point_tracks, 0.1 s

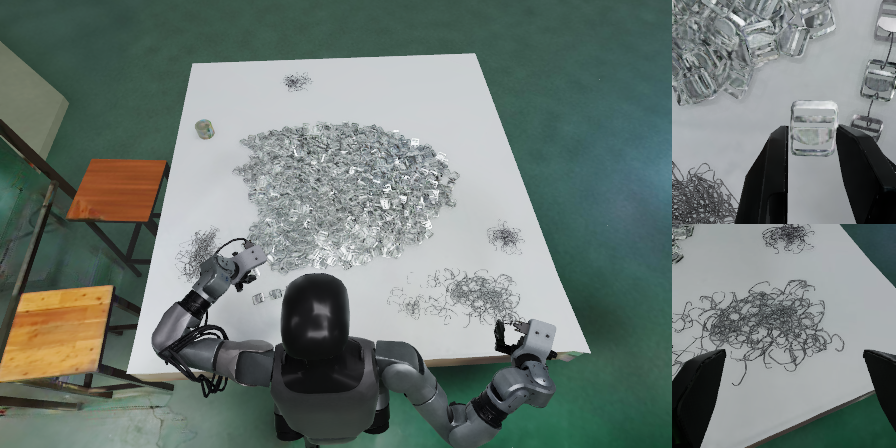R 421 243 861, 24 -40 89, 95 30 -12, 82. L -231 137 1021, 28 20 94, 50 80 -32, 26. Camera 1038, 0 -49 -87
0: (529.8, 368.0, 0.755)
1: (496.4, 322.2, 0.867)
2: (540.7, 337.0, 0.855)
10: (227.0, 270.3, 0.908)
11: (255.0, 281.2, 1.014)
12: (247.8, 267.0, 1.028)

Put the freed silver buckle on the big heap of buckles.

0: (529.7, 368.0, 0.755)
1: (496.3, 322.2, 0.868)
2: (540.7, 337.0, 0.855)
10: (236.7, 254.1, 0.912)
11: (262.3, 258.3, 1.024)
12: (255.2, 248.5, 1.031)
